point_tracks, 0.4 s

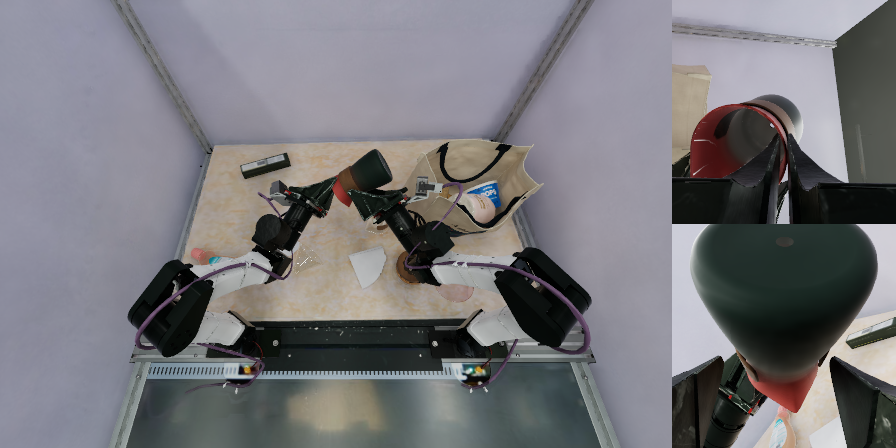R 59 -80 691, -58 -82 2, 33 -21 92, 86. L -11 -103 690, 48 -87 13, -42 -36 -83, 5. Camera 854, -3 -50 -87
0: (389.2, 231.4, 0.688)
1: (354.6, 193.1, 0.642)
2: (365.5, 188.8, 0.740)
10: (306.9, 224.4, 0.675)
11: (329.3, 179.0, 0.680)
12: (333.8, 184.0, 0.701)

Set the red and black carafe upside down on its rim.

0: (385.3, 226.6, 0.690)
1: (350.0, 188.4, 0.645)
2: (361.8, 185.0, 0.744)
10: (306.6, 224.3, 0.673)
11: (329.4, 179.1, 0.679)
12: (333.1, 183.0, 0.696)
